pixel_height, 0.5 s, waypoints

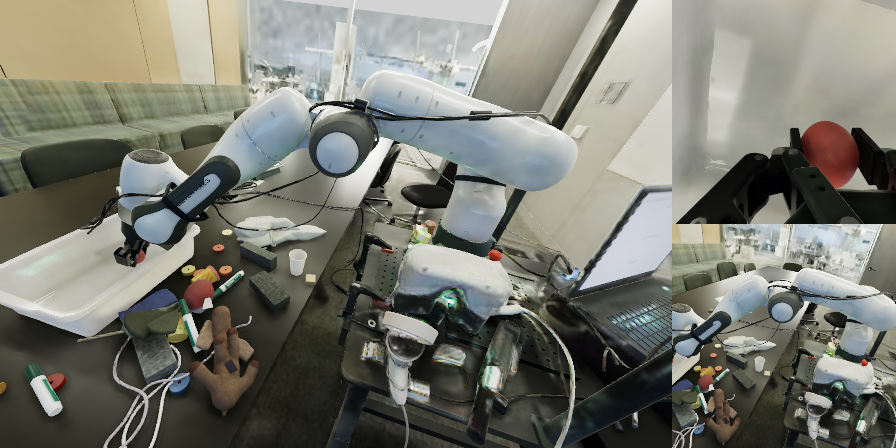R -496 521 534, -38 92 5, 0 5 -100, 39. Camera 563, 8 52 85, 99 -15 0

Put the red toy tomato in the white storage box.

R139262024497501498461
